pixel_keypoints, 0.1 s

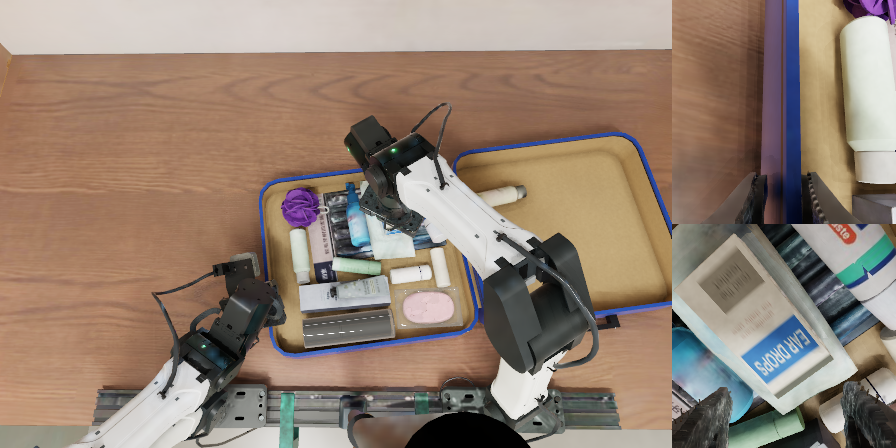R 106 -16 855, 12 24 96, 87 45 -22, 52. L -126 118 885, 18 -35 92, 94 -22 -26, 15. Camera 914, -2 -34 -94

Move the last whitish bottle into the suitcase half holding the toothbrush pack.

R582442498562456499595491498 L410647500439593501426598499
